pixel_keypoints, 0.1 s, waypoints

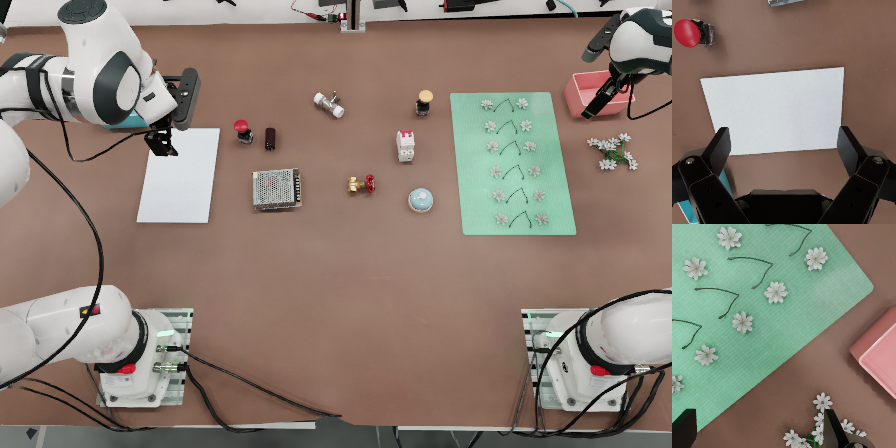R 618 -286 959, 2 33 94, 66 -71 23, 88. L -357 -197 911, 2 33 95, -10 94 -32, 88. Camera 1032, -3 -33 -94

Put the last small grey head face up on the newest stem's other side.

R790271497746347497770300498 L320322500338401500349340500
